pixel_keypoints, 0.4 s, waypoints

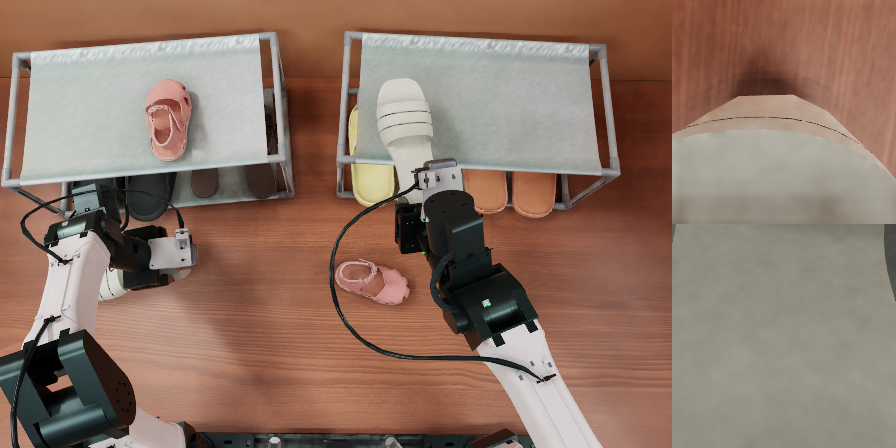R 128 -38 750, -12 -55 83, 99 -13 6, 57. L -318 75 924, 23 22 95, 13 96 -25, 59. Camera 969, 0 -28 -96

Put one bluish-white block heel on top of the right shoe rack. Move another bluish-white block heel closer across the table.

R621465515580415521617411518 L301551527341590524340545520
